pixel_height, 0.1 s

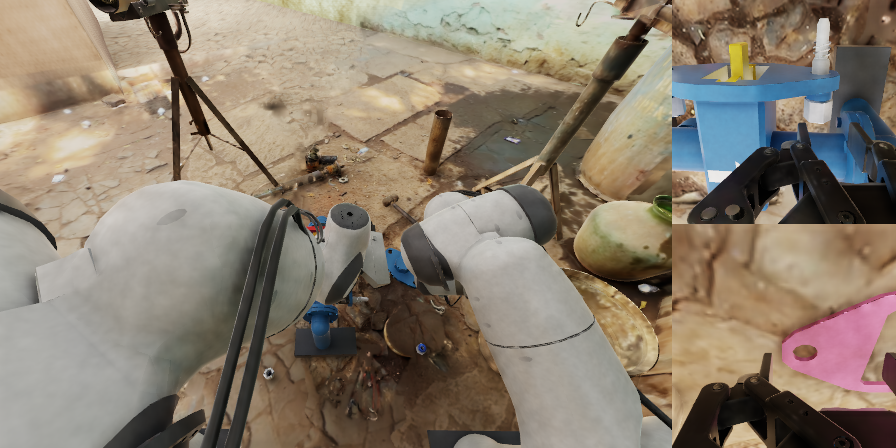R 481 903 455, 41 91 5, -11 0 99, 84. L 10 674 324, -4 100 7, 3 7 -100, 36. Camera 919, 0 76 64, 100 1 0

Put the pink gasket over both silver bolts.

R462285006500499501499 L341290245500500500501
